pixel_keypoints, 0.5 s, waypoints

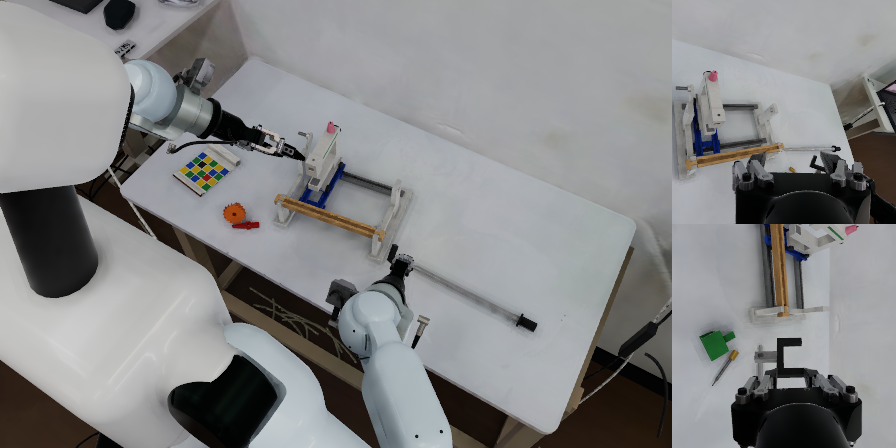R 139 84 1144, 30 -25 92, 30 -89 -33, 37. L -86 -129 1083, 73 28 63, 60 17 -78, 75. Camera 1183, -2 -55 -84

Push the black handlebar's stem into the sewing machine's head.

R526589509550534480548523487 L402363500470402497441396502
